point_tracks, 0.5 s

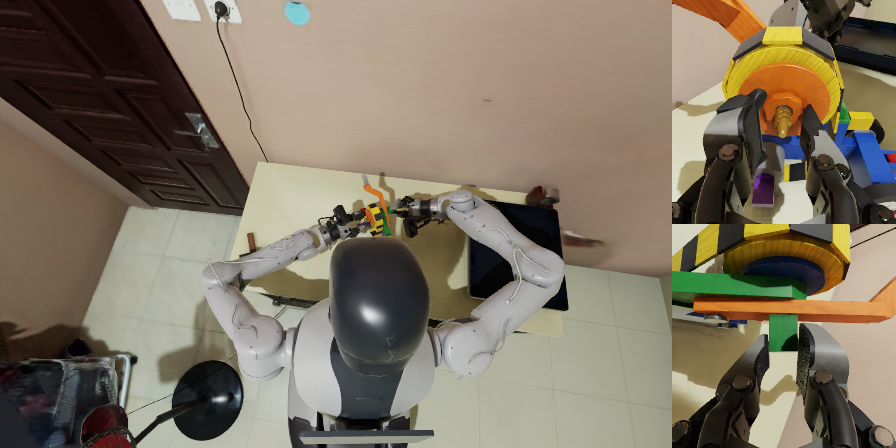R 211 -55 1157, -86 2 50, -29 -83 -47, 20. L 111 -16 1154, 92 -38 11, 40 85 -34, 24. Camera 1227, -1 -34 -94
0: (424.6, 207.9, 1.097)
1: (393.4, 214.0, 1.167)
2: (391.1, 204.8, 1.148)
10: (336.1, 232.2, 1.140)
11: (368.2, 224.9, 1.146)
12: (363.1, 214.8, 1.161)

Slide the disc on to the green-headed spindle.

0: (424.6, 207.9, 1.097)
1: (392.8, 211.7, 1.162)
2: (391.7, 207.2, 1.153)
10: (336.9, 231.8, 1.141)
11: (369.9, 226.6, 1.144)
12: (363.2, 213.0, 1.164)
